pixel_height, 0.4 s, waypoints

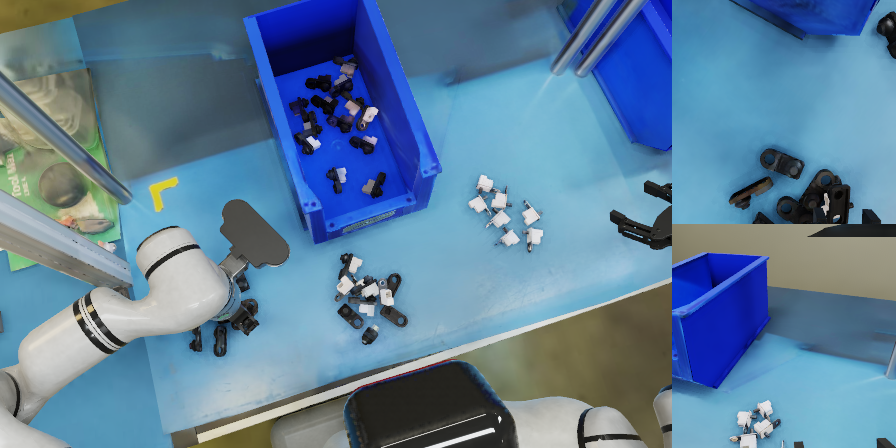R 421 749 241, -50 58 64, 78 -1 63, 62. L -145 842 103, 1 100 1, 71 -1 -70, 34. Camera 908, 0 96 27, 100 0 0

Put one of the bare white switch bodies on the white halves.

L139321150500517501511
